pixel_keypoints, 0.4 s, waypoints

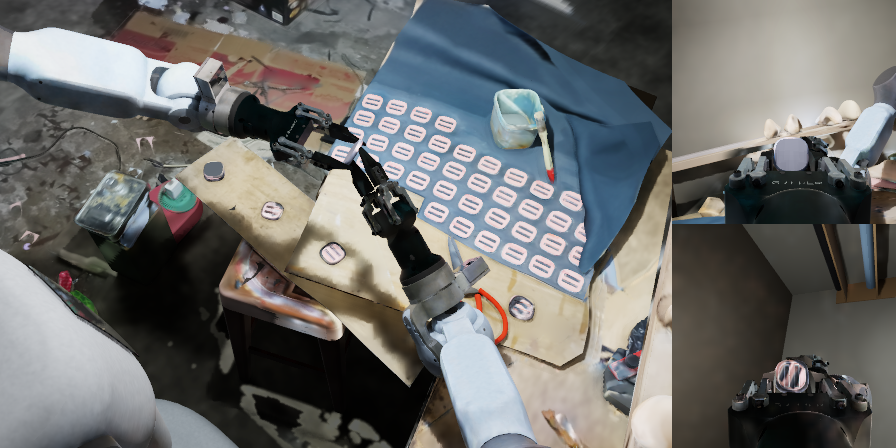R 32 -92 869, -50 -87 3, -33 21 92, 41. L 24 -100 866, 88 35 -32, -45 82 -36, 42. Camera 963, 0 -56 -83

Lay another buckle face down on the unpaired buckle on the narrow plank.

R564512500532391491513415508 L445359500509416503523379497
